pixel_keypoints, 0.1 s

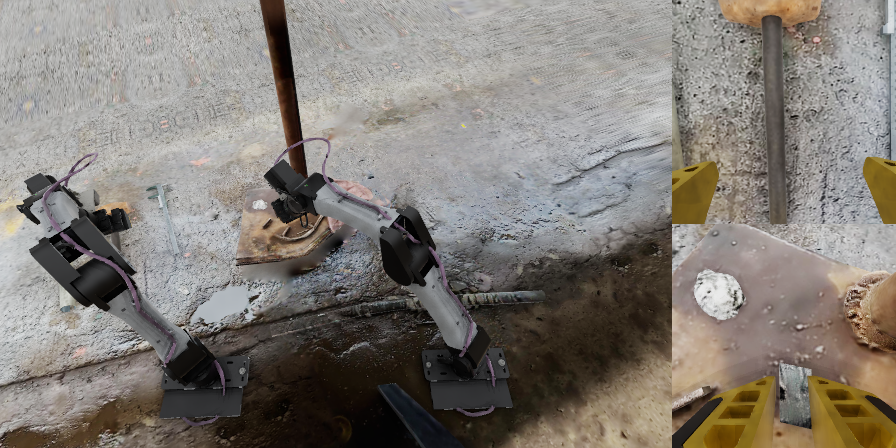R -134 -40 1004, -31 9 95, 83 -45 31, 20. L -619 23 961, -12 25 96, 92 -35 21, 94. Camera 916, -1 -56 -83

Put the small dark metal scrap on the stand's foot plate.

R461467506449477509455473502 L245496500294501501246525499
